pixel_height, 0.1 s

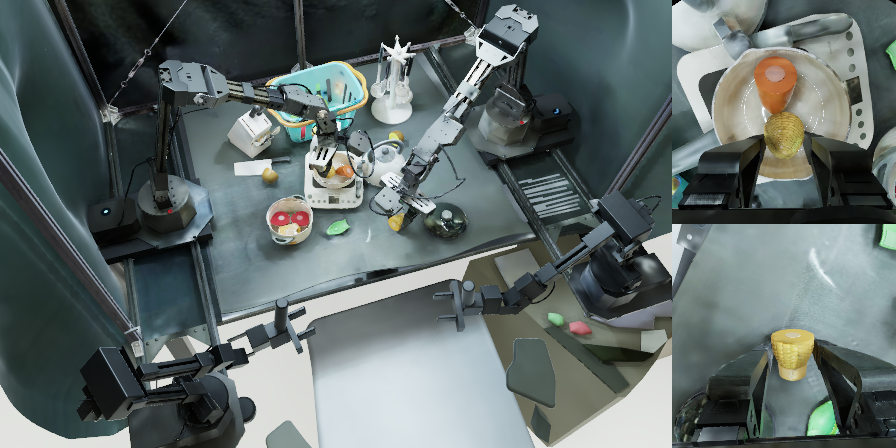R 157 1188 797, -23 95 -22, -70 -1 71, 33. L -26 1154 941, 8 100 -3, -26 0 -97, 34. Camera 1212, 0 83 55, 100 0 0

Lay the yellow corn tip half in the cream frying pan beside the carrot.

R397221024500500500522 L326169058500500500515
